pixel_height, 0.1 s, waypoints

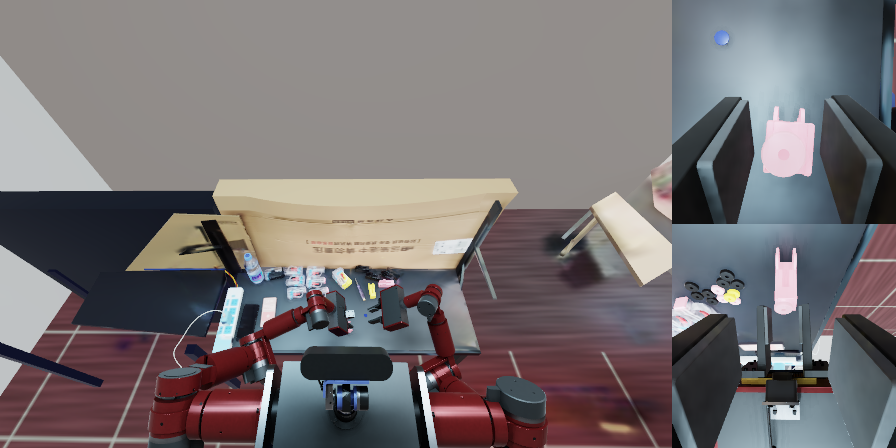R 126 1084 454, -70 72 1, -1 0 -100, 37. L 33 1150 457, 45 89 3, 7 0 -100, 30. Camera 1241, -1 76 65, 100 2 0

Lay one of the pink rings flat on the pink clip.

R372316157500501500499 L345319121500500499501
